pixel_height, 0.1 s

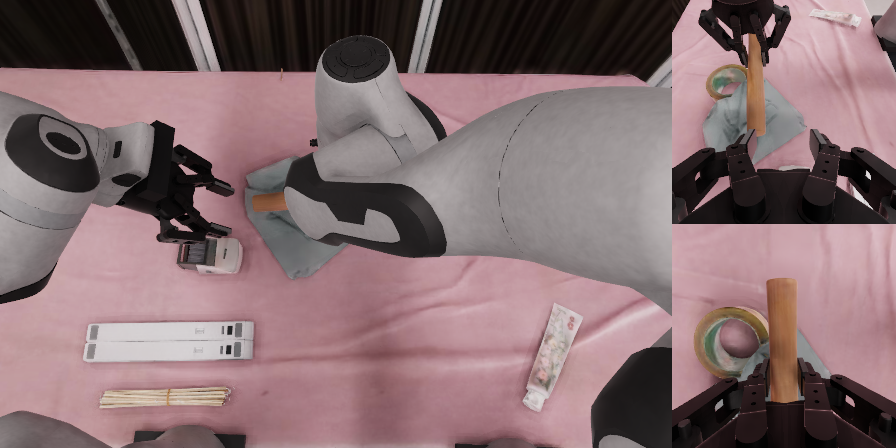R 25 745 339, 1 100 0, 10 0 -99, 26. L -161 683 284, 67 75 0, 1 0 -100, 54. Camera 871, 1 93 36, 100 -1 0

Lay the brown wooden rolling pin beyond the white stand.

R330212130500508500474 L230203189500500500501
